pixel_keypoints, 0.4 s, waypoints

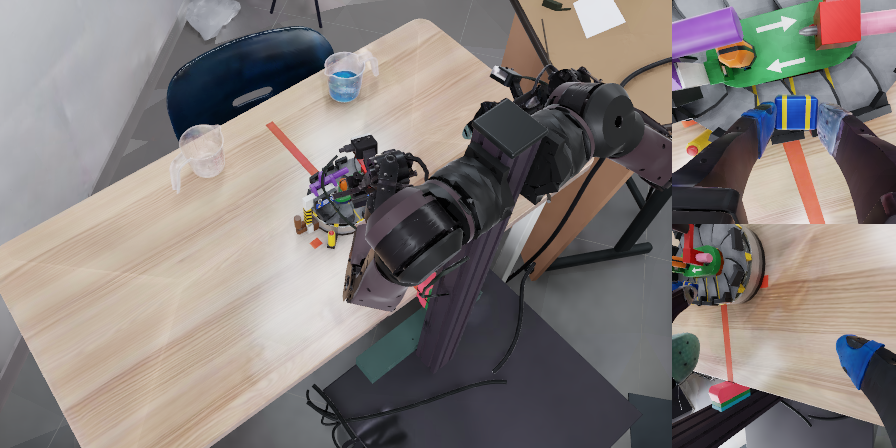R 282 -175 1231, -67 34 66, 68 -8 73, 92. L 62 -60 1246, -13 16 98, 94 -28 18, 28. Camera 1105, 0 -53 -85

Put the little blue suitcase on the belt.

R694326501626367499657369502 L542438504534456502525459506
